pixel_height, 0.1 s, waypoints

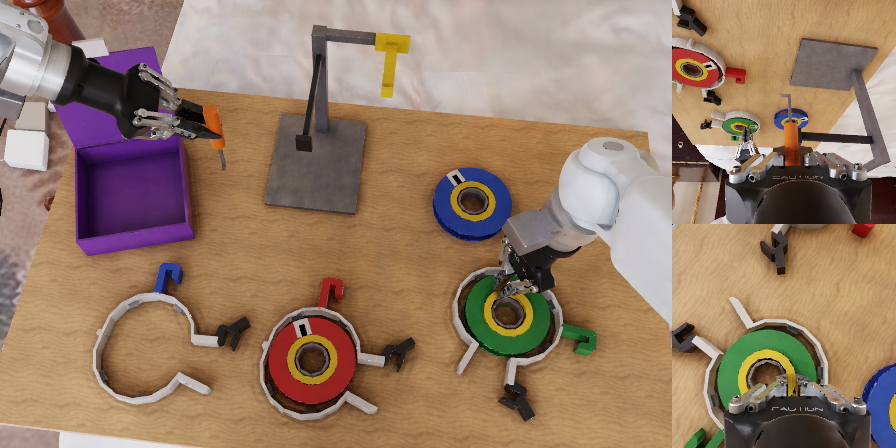R 244 941 348, -19 98 -8, -39 0 92, 10. L -155 700 478, 79 62 3, -4 0 100, 17. Camera 1072, 0 90 44, 100 0 0

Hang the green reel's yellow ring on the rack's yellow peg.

R502288151500499499490 L214130371500500501483
